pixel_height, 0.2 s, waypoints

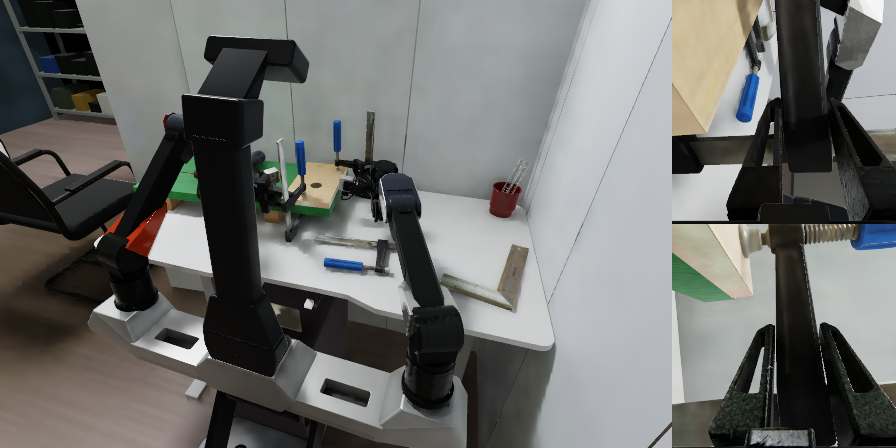R 61 493 1088, -41 -11 90, 7 -99 -9, 25. L -127 495 876, 96 6 -28, 2 -99 -16, 27. Camera 610, 0 55 84, 100 1 0

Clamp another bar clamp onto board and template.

R357175087491501500475 L289207096492500504473
